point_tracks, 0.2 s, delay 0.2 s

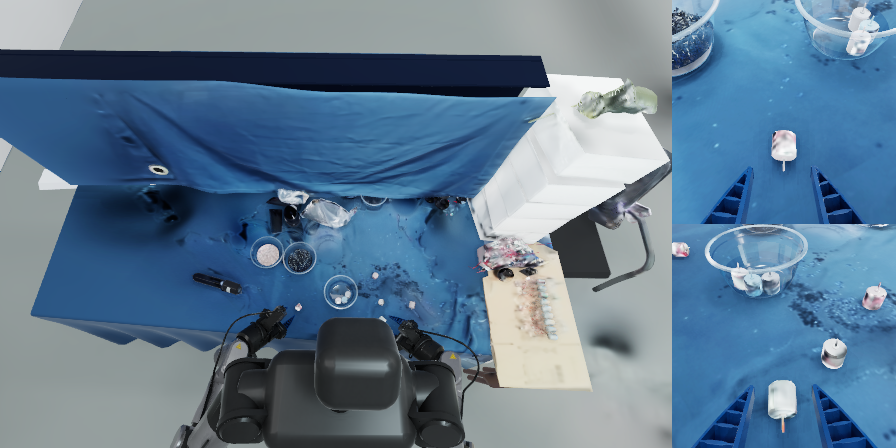R 201 382 1260, -65 -33 69, 66 -69 29, 41. L -185 348 1266, 56 -28 78, 71 65 -27, 39. Camera 1363, 0 -38 -92
0: (412.8, 340.3, 1.178)
1: (383.0, 328.5, 1.252)
2: (392.6, 316.3, 1.269)
10: (266.4, 329.9, 1.172)
11: (293.8, 318.9, 1.258)
12: (283.6, 307.9, 1.274)

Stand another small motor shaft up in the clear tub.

0: (409.7, 339.5, 1.193)
1: (380.5, 327.3, 1.267)
2: (390.2, 315.6, 1.284)
10: (266.4, 329.8, 1.172)
11: (293.9, 318.9, 1.258)
12: (283.6, 307.9, 1.274)
